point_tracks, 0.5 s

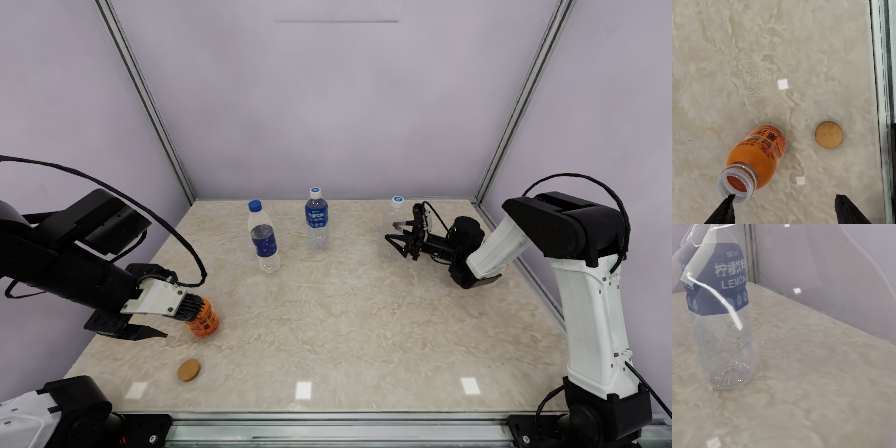R 163 22 714, -86 -31 40, 51 -54 67, 59. L -285 155 426, 24 61 75, -17 79 -59, 56. Camera 574, 0 -76 -65
0: (435.8, 246.3, 0.666)
1: (387.8, 239.8, 0.688)
2: (397.6, 224.3, 0.741)
10: (102.6, 284.6, 0.336)
11: (156.0, 338.4, 0.404)
12: (181.0, 293.8, 0.449)

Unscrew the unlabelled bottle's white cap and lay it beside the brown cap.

0: (426.3, 233.5, 0.589)
1: (374.1, 224.5, 0.618)
2: (384.4, 209.7, 0.655)
10: (108.9, 253.3, 0.321)
11: (155.3, 310.8, 0.397)
12: (193.1, 271.9, 0.429)
